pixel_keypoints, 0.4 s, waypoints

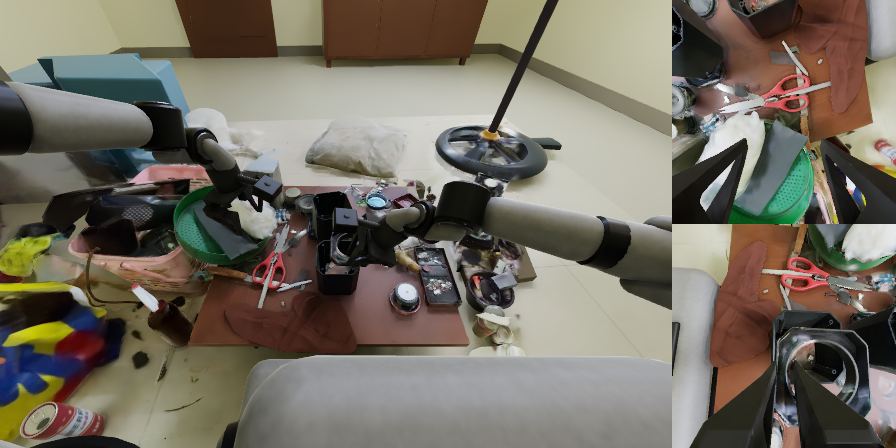R 33 73 542, -59 52 62, -2 -77 63, 17. L -194 -10 563, 15 73 66, -35 67 -66, 75. Base. Camera 578, 1 -70 -72

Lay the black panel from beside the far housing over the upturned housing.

R547512514508560520507547502 L389423500399517496426472504
